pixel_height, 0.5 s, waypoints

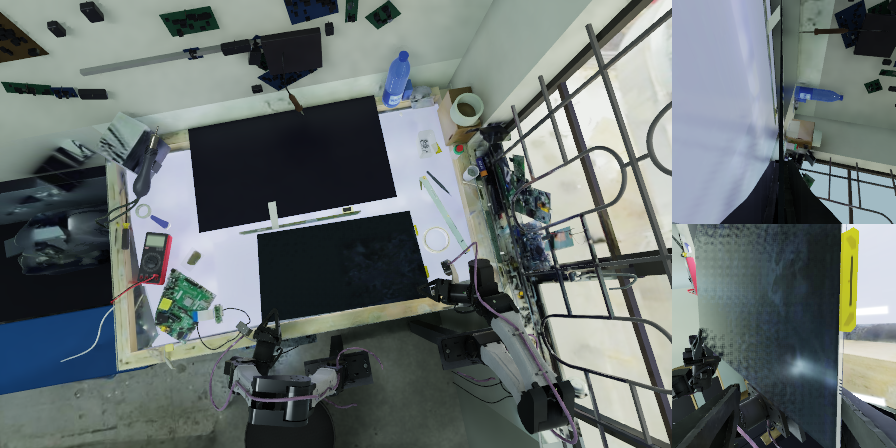R 276 1136 16, -81 58 8, 57 81 -11, 51. L -182 1154 -52, 20 22 96, -4 -97 23, 2. Camera 1252, 0 98 19, 100 0 0

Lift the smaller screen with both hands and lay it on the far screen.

R425288133506498506499 L273313119506496496498
